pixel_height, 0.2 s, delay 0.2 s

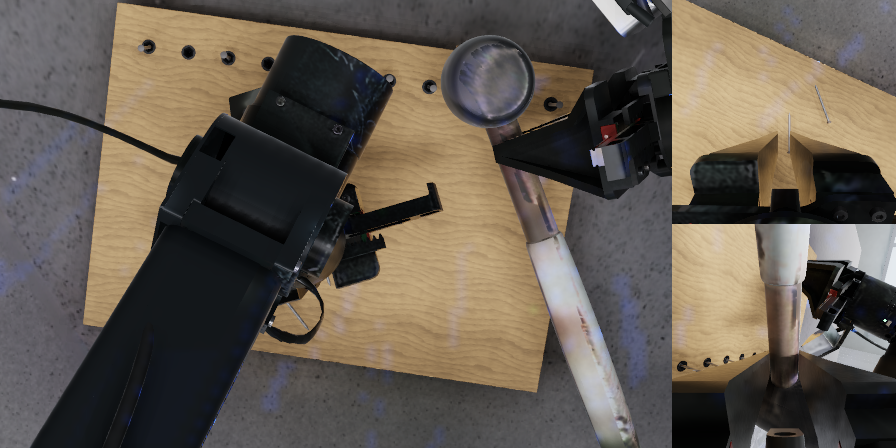R 83 590 -37, -86 47 -19, -45 -88 -14, 20. L -37 655 -117, 12 95 -30, -96 3 -29, 9. Camera 708, -4 99 -14, 100 5 0

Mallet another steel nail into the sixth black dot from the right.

R519150119500500500480 L320264050499500503499
